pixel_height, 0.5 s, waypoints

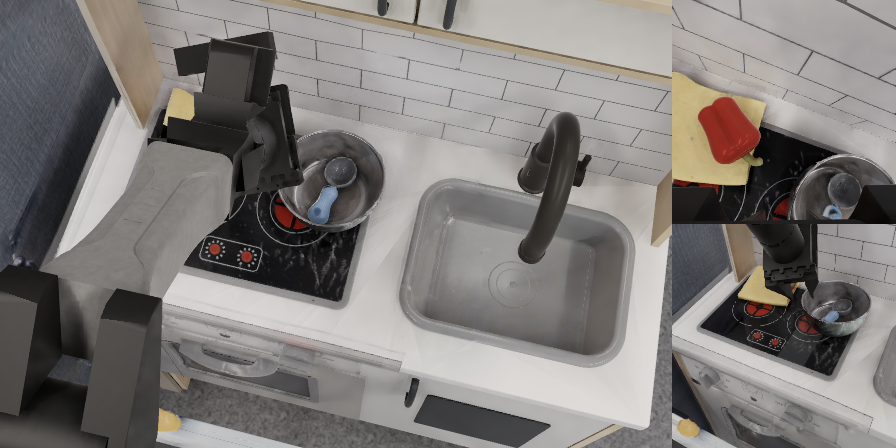R -67 816 390, 12 83 54, 98 -20 8, 35. Camera 937, 0 93 38, 100 0 0

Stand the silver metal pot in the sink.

R277189105499500501501
